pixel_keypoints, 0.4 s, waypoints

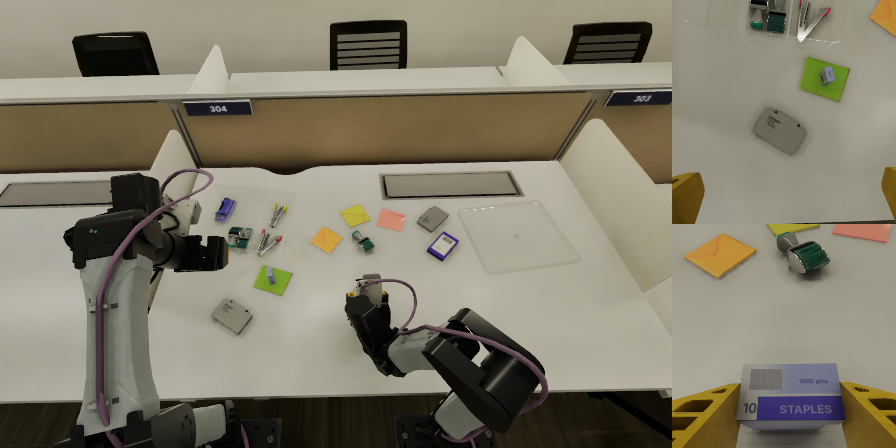R 77 187 870, -4 -37 93, 100 -5 2, 50. L -277 64 650, 3 20 98, 100 -4 -2, 91. Camera 858, -2 -62 -78

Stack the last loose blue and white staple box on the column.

R534648504523605504533604503 L327538500390547500331551500
